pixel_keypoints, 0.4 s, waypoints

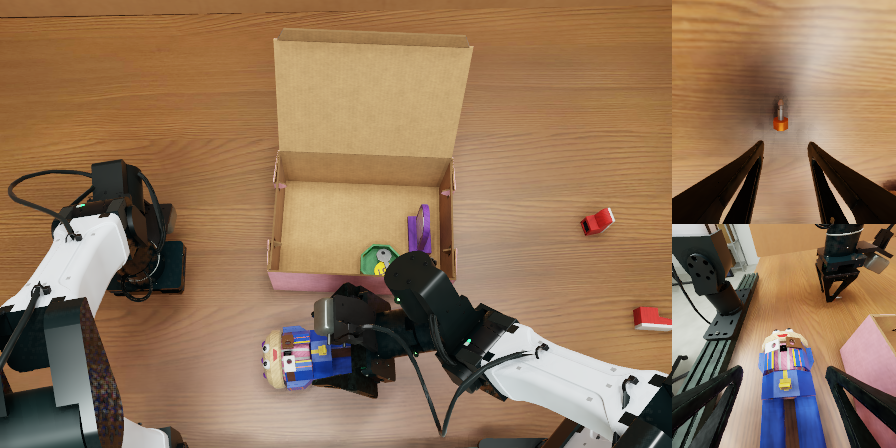R -19 160 802, -86 25 45, -3 -89 45, 84. L -253 84 900, 1 33 94, 100 -3 0, 43. Camera 902, 0 -35 -94

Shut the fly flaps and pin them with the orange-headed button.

R569660500486747499485624501 L293602463343578476296581475
